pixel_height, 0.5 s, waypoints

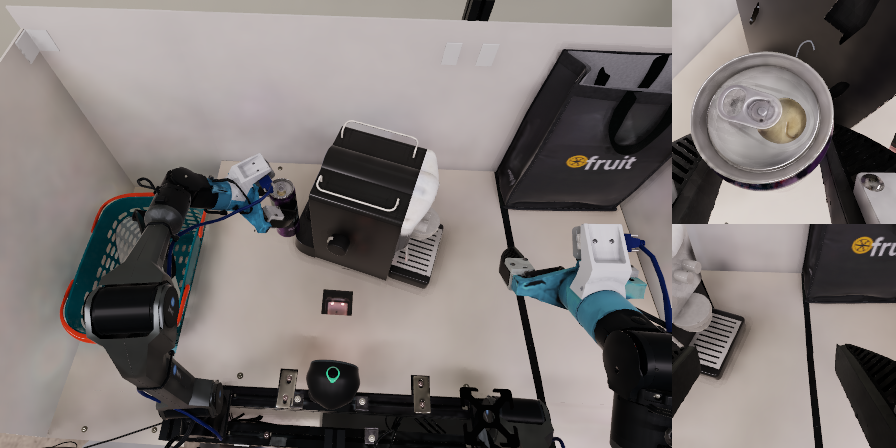R 333 578 283, 6 62 78, 100 -5 -4, 93. L -110 756 496, 67 67 34, 47 -2 -88, 56. Camera 1072, 1 86 51, 100 -1 0

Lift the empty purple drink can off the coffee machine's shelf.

L276240298502482499494
